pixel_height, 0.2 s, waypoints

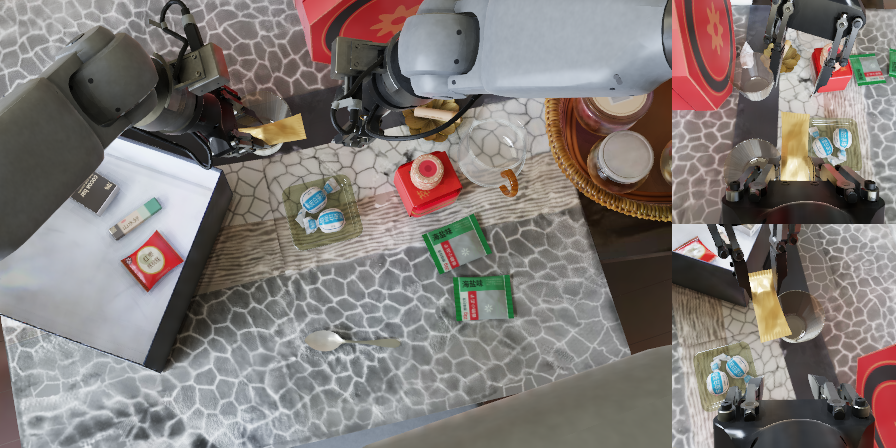R 1 1044 411, -37 93 9, 2 -9 100, 49. L -97 1032 387, 45 88 13, 28 0 -96, 28. Camera 1200, 0 97 25, 100 0 0

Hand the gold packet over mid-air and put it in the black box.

R315130142504488493477 L238143173500487500482
